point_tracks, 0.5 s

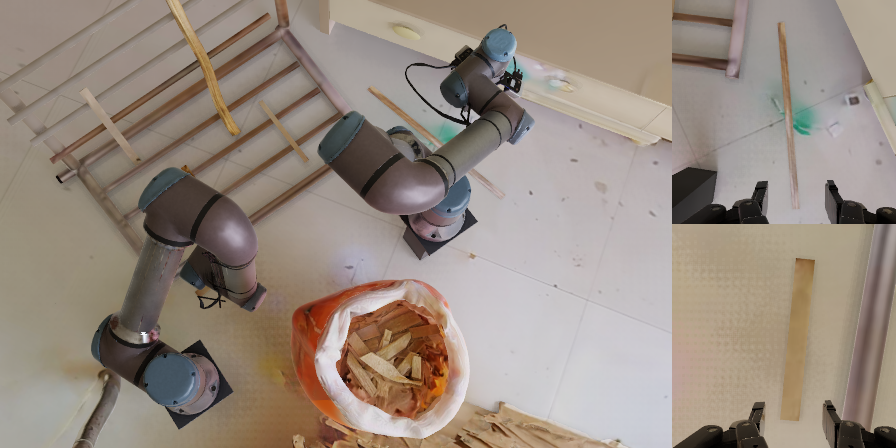R -294 93 2132, 1 26 97, -71 -68 19, 50. L 367 -326 1912, 0 25 97, 73 -66 17, 50. Camera 2172, 0 -26 -97
0: (230.5, 246.0, 2.016)
1: (244.5, 263.5, 2.125)
2: (228.4, 247.2, 2.138)
10: (483.1, 81.0, 1.796)
11: (483.5, 92.9, 1.918)
12: (465.0, 109.4, 1.906)

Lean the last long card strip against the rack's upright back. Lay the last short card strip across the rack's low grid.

0: (217.9, 260.2, 2.046)
1: (231.7, 277.3, 2.155)
2: (217.3, 260.0, 2.169)
10: (472.7, 90.8, 1.876)
11: (473.6, 101.8, 1.998)
12: (456.2, 118.1, 1.986)
